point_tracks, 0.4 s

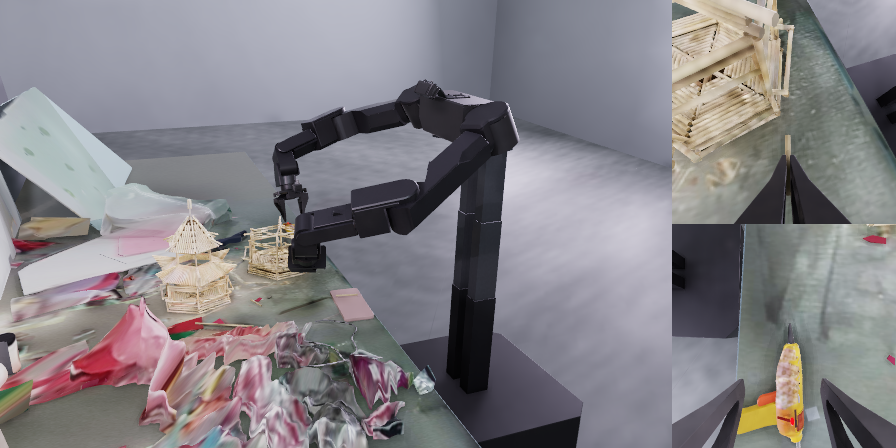R -142 -23 2192, 15 99 -2, -93 14 -35, 59. L -79 124 1836, -1 40 91, 100 0 1, 3. Camera 791, 0 -94 -34
0: (288.3, 181.8, 2.195)
1: (304.8, 215.5, 2.206)
2: (282.6, 218.6, 2.178)
10: (306.7, 252.5, 1.726)
11: (312.1, 268.0, 1.836)
12: (303.9, 268.0, 1.835)

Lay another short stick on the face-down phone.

0: (288.3, 181.9, 2.195)
1: (304.9, 215.5, 2.206)
2: (282.5, 218.6, 2.178)
10: (337.6, 259.5, 1.695)
11: (325.5, 274.6, 1.800)
12: (319.0, 275.9, 1.792)
